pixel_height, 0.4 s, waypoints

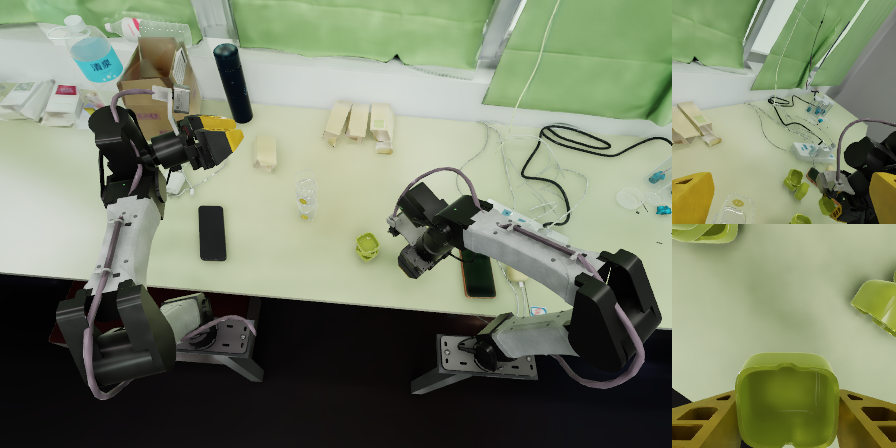R 199 780 333, -6 99 12, 76 -3 65, 43. L -176 518 471, 90 0 43, 37 -52 -77, 79. Camera 852, 2 88 48, 100 -2 0

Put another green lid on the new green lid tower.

R385233135500465504489 L232130334500500500499
